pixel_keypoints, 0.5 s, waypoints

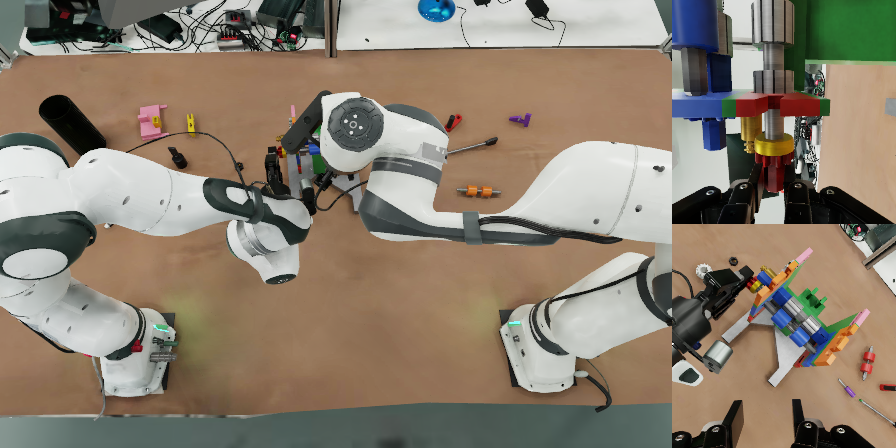R 6 -124 879, -6 -1 100, 61 -79 3, 44. L -161 -178 1095, -10 -86 50, 3 50 86, 17. Camera 1172, 0 -39 -92

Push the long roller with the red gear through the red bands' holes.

R508397500493430500513390500 L442454500441400493441393506
